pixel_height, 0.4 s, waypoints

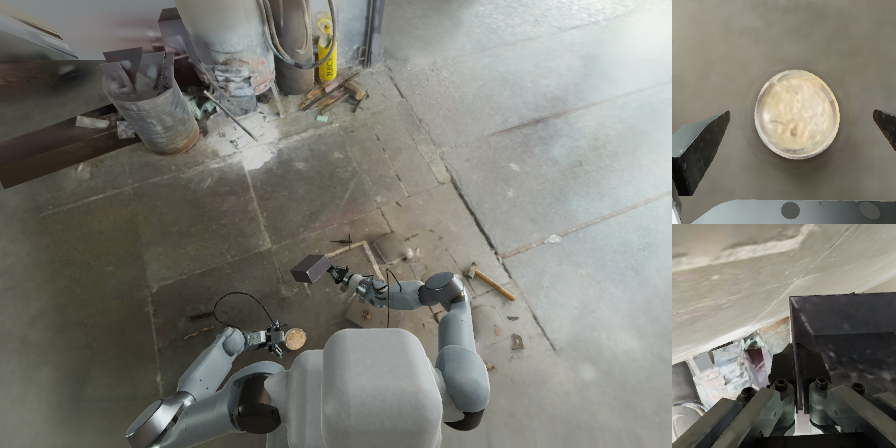R -49 1377 411, -80 31 52, -60 -36 -71, 4. L -190 1421 104, 61 79 11, 19 -1 -98, 101. Camera 1499, 0 91 41, 100 0 0

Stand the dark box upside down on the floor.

R320266103524478483496 L290338078500500500500
